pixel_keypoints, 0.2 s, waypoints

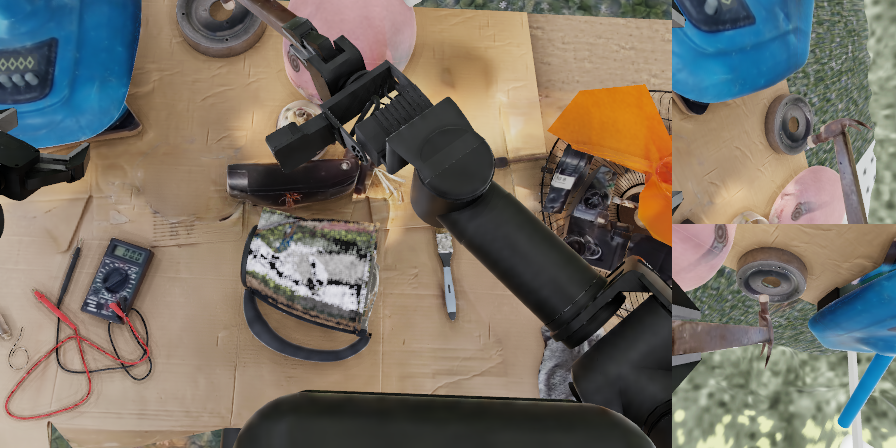R -48 -244 802, -54 -65 54, -24 -49 -84, 26. L -375 -129 827, 34 -57 75, 90 42 -10, 107. Camera 971, 0 -23 -97

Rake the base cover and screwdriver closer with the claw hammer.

R493281544449222527445205555
